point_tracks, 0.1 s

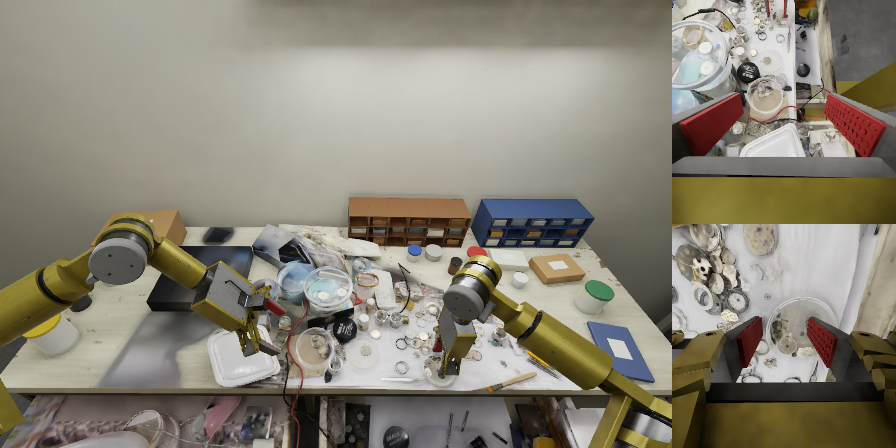R 265 344 810, 0 74 67, 0 67 -74, 51. L -119 230 680, 57 62 54, -1 66 -75, 83. Base. Camera 808, 0 -75 -66
0: (452.0, 335.8, 0.730)
1: (437.3, 346.6, 0.836)
2: (444.1, 374.2, 0.784)
10: (238.5, 305.0, 0.615)
11: (276.3, 356.0, 0.641)
12: (283.2, 311.5, 0.718)
base: (0.000, 0.000, 0.000)

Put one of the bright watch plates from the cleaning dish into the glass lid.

0: (452.1, 336.1, 0.729)
1: (437.6, 347.9, 0.834)
2: (443.8, 373.2, 0.785)
10: (238.5, 305.1, 0.615)
11: (276.3, 355.9, 0.641)
12: (283.1, 311.5, 0.719)
